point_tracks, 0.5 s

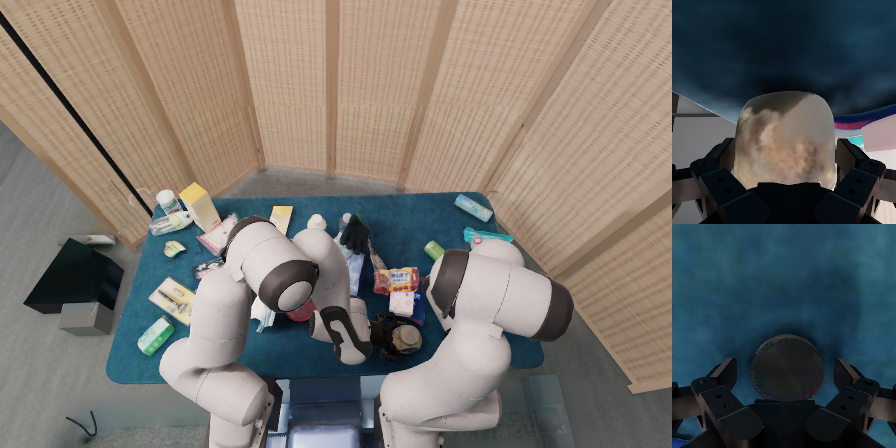R 402 354 1194, -2 53 85, 3 85 -53, 85. L 221 369 1149, 88 26 40, 1 -85 53, 85. Camera 1210, 2 -54 -84
0: (468.2, 319.0, 1.093)
1: (453.2, 314.7, 1.222)
2: (459.7, 346.1, 1.166)
10: (373.2, 333.6, 1.102)
11: (403.0, 322.5, 1.177)
12: (406.1, 355.7, 1.121)

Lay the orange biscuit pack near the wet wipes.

0: (468.7, 305.7, 1.045)
1: (453.2, 302.8, 1.174)
2: (459.9, 335.1, 1.118)
10: (376.0, 320.1, 1.028)
11: (407.5, 311.1, 1.104)
12: (409.4, 346.0, 1.048)
